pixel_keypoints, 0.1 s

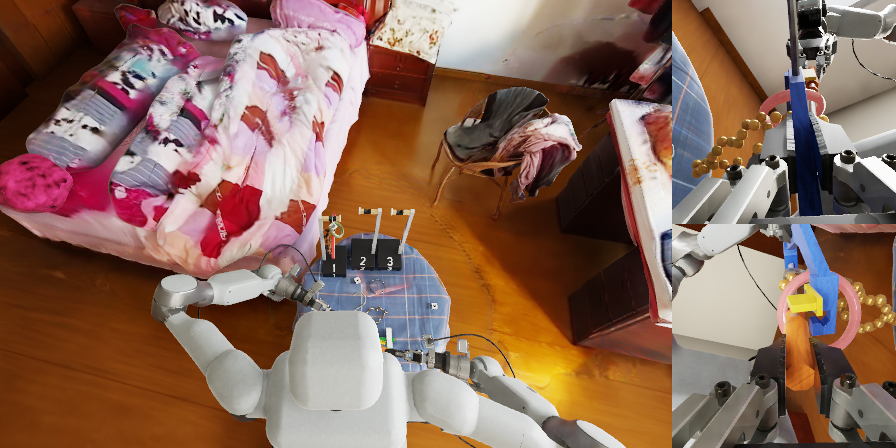R 168 412 1137, -96 -9 25, 21 29 93, 17. L 19 327 1202, 86 47 -20, -11 -20 -97, 10. Camera 1442, -1 -53 -84

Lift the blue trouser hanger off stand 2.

R590700500551690507552689493 L478615498507643502507643494
